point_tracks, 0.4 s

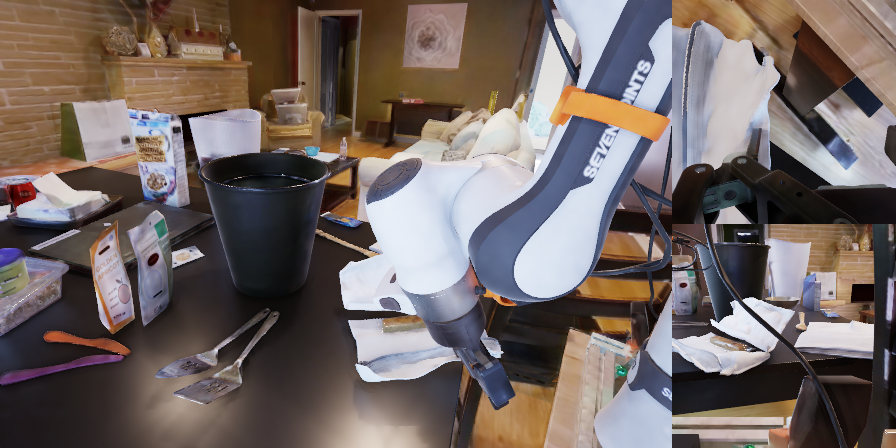R 211 225 521, 44 79 42, 22 36 -91, 89. Camera 481, 3 -91 -41
0: (456.6, 323.3, 0.470)
1: (461.6, 353.7, 0.570)
2: (506.0, 410.5, 0.471)

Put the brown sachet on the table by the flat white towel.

0: (441.2, 276.7, 0.497)
1: (448.4, 321.0, 0.582)
2: (471.2, 352.1, 0.520)
